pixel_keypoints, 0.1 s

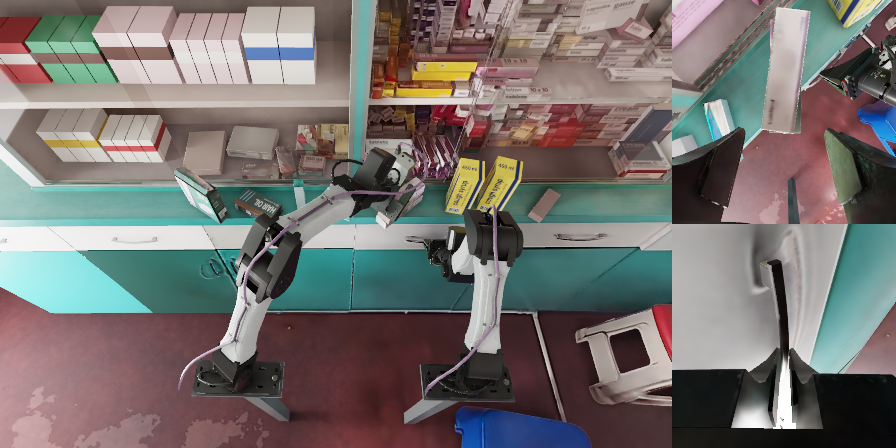R 301 60 1257, 0 -28 96, 1 96 28, 9. L 141 -65 1044, 53 -10 84, 70 61 -37, 83. Camera 1185, -1 -53 -85

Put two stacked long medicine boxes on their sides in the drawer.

R600551496592527498591536496 L531469504565481505539451502
